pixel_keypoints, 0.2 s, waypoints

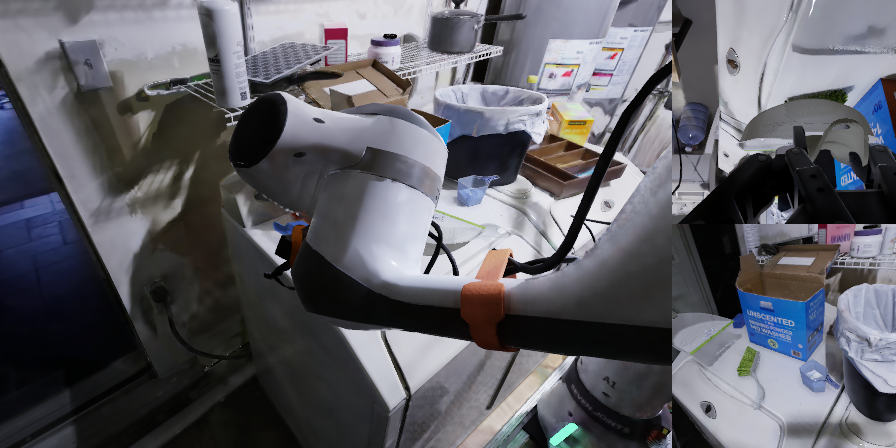R 82 20 581, 43 28 86, -78 -36 51, 34. Camera 570, 1 -81 -58

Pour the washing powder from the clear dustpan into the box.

R597418472608461508596456474
